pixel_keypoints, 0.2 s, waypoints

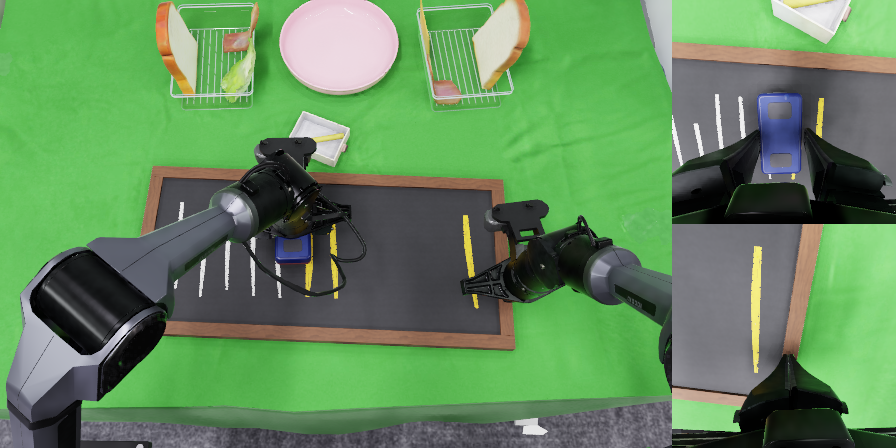R 248 91 878, -3 25 97, 99 -12 6, 0. L -64 2 888, -4 20 98, 100 -3 5, 52. Camera 871, 1 -39 -92

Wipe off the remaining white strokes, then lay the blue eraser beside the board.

R698573504664597503677595503 L438451497456479497434481500
